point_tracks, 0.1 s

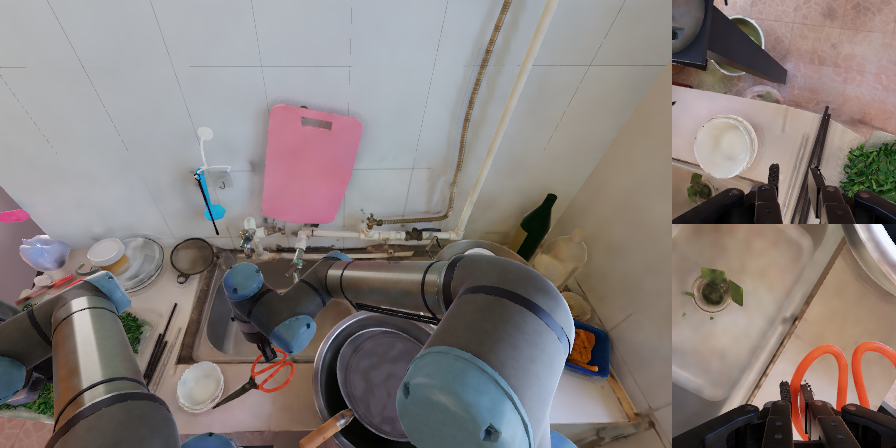R -178 322 881, 0 70 72, 52 61 -60, 10. L -500 326 728, 19 67 72, -97 25 2, 27. Camera 982, 0 -70 -72
0: (258.3, 328.1, 0.795)
1: (263.4, 345.9, 0.890)
2: (268.1, 355.8, 0.872)
10: (53.9, 356.7, 0.642)
11: (87.5, 381.9, 0.729)
12: (108.8, 376.4, 0.728)

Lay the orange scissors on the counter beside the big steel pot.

0: (249.2, 339.9, 0.838)
1: (255.5, 357.7, 0.929)
2: (258.8, 363.9, 0.918)
10: (53.8, 356.8, 0.642)
11: (87.5, 381.9, 0.728)
12: (108.7, 376.4, 0.728)
